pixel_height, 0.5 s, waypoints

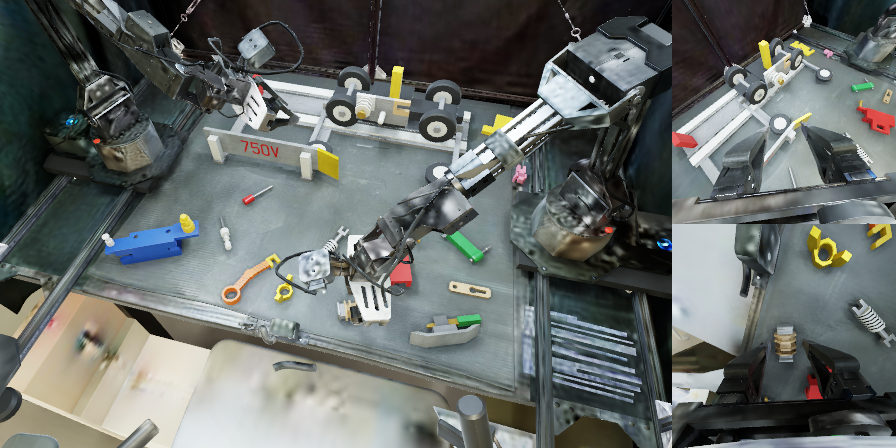R 26 678 319, -26 96 -4, -12 1 99, 49. L -96 527 657, 71 57 41, 50 0 -87, 46. Camera 708, -1 81 59, 100 1 0

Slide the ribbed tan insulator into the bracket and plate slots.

R354306032500500500471 L289109185500500500499
